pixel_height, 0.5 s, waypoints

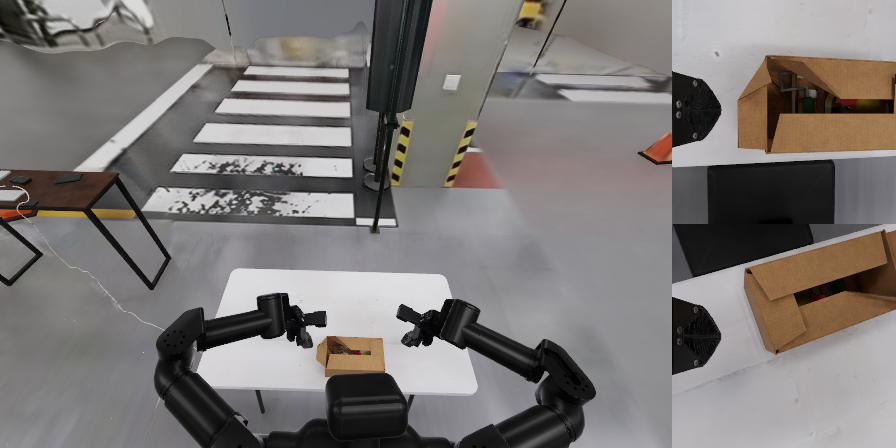R 289 1089 435, -28 95 12, 36 -1 93, 0. L -85 1115 431, 29 96 -5, -3 -5 -100, 0. Camera 1299, 1 71 70, 100 -2 0

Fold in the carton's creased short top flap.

R413340215500500500500 L309345184500500500500
